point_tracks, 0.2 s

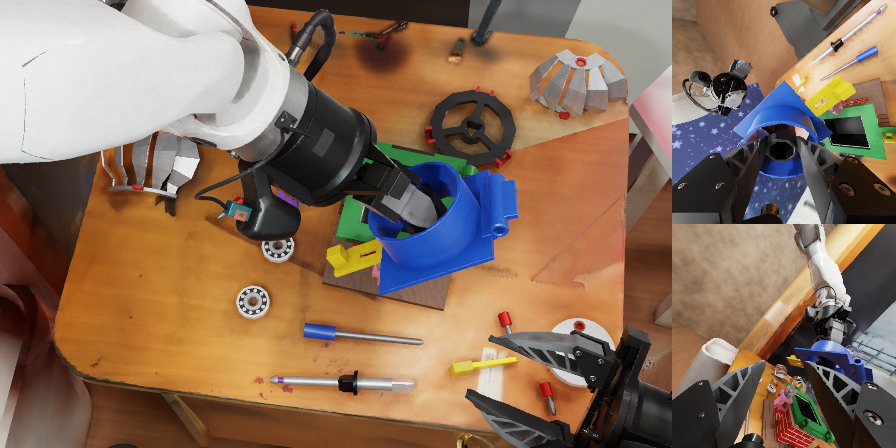R 129 120 759, -94 -35 7, 31 -90 -32, 51. L 64 -12 759, 67 42 61, -55 -27 79, 34. Camera 924, 0 -39 -92
0: (638.5, 426.4, 0.752)
1: (480.3, 409.0, 0.771)
2: (512.4, 334.7, 0.748)
10: (313.5, 138.4, 0.685)
11: (395.0, 200.7, 0.780)
12: (436.4, 218.3, 0.738)

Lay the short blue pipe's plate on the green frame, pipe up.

0: (638.5, 426.5, 0.751)
1: (480.2, 409.1, 0.771)
2: (512.4, 334.6, 0.748)
10: (317.1, 127.5, 0.688)
11: (403.5, 195.0, 0.775)
12: (419.1, 202.6, 0.760)
